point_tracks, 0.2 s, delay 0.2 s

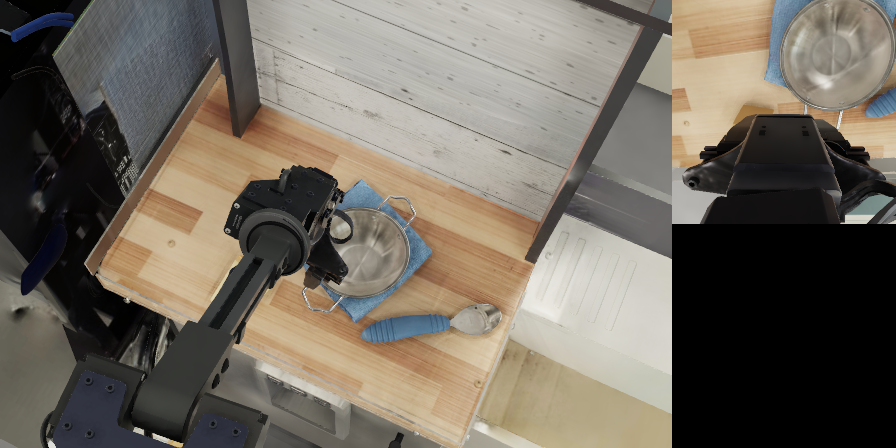R -39 33 836, -11 35 93, 83 54 -11, 41. Camera 853, 0 -40 -92
0: (303.0, 212.5, 0.724)
1: (265.2, 242.5, 0.839)
2: (321.0, 279.4, 0.832)

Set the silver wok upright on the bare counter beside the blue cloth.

0: (455.4, 231.8, 0.726)
1: (384.0, 249.9, 0.836)
2: (426.4, 278.0, 0.840)
